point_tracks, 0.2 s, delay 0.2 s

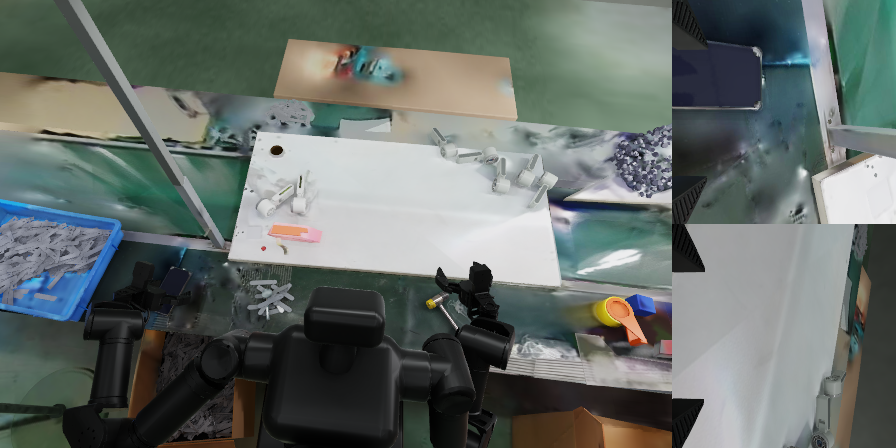R 384 131 1216, -11 -46 88, 99 -15 4, 108. L -533 216 1260, 16 -1 99, 95 28 -15, 108. Camera 1251, 1 -47 -88
0: (470.4, 287.1, 1.110)
1: (435.3, 267.7, 1.213)
2: (473.7, 261.5, 1.219)
10: (154.5, 295.6, 1.142)
11: (194.2, 294.4, 1.251)
12: (160.5, 282.7, 1.269)

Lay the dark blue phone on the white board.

10: (142.6, 294.0, 1.150)
11: (182.1, 295.5, 1.260)
12: (148.6, 284.1, 1.278)
